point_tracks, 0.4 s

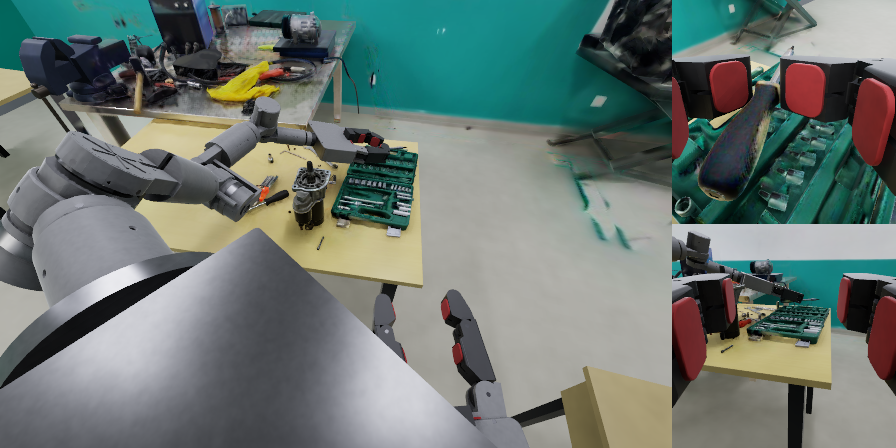R 140 140 507, -6 -77 64, 100 -4 4, 106. L 183 -269 1037, 89 -2 46, 33 73 -60, 2. Base. Head 46 48. Camera 677, 0 -67 -75
0: (435.8, 380.9, 0.430)
1: (380.7, 306.4, 0.504)
2: (452.0, 302.4, 0.509)
10: (358.7, 145.0, 0.982)
11: (388.6, 150.4, 1.031)
12: (385.9, 146.8, 1.044)
base: (0.000, 0.000, 0.000)
head: (0.799, 0.843)

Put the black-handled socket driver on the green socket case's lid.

0: (435.8, 381.0, 0.430)
1: (380.8, 306.4, 0.504)
2: (451.7, 302.5, 0.510)
10: (359.8, 146.2, 0.986)
11: (389.4, 151.3, 1.036)
12: (387.0, 148.1, 1.048)
base: (0.000, 0.000, -0.001)
head: (0.798, 0.843)
